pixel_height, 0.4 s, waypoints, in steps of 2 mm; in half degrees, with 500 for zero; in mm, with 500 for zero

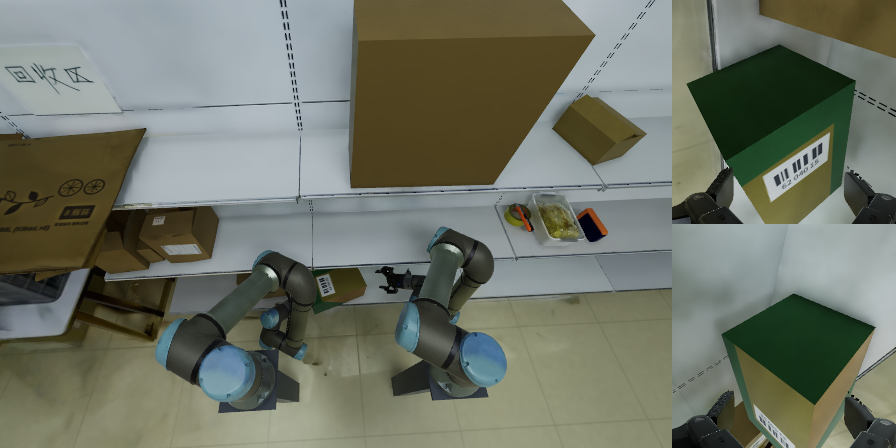R 215 1524 602, -76 57 30, 23 68 -70, 88. L -164 1505 496, 45 70 56, -14 -56 81, 88. Camera 1757, -1 85 53, 100 1 0

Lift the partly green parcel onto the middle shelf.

R368274079497502492500 L303296082506490495500
